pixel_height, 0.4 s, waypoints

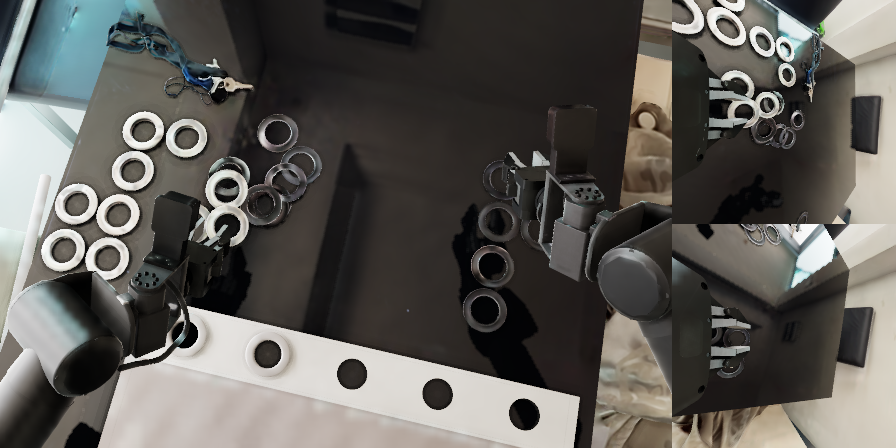R 264 842 309, -3 75 66, 100 -1 6, 30. L -184 906 225, 20 74 64, 95 0 -30, 30. Camera 968, 0 97 25, 100 0 0

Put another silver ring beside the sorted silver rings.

R525164126500500500501 L230247047499512500501
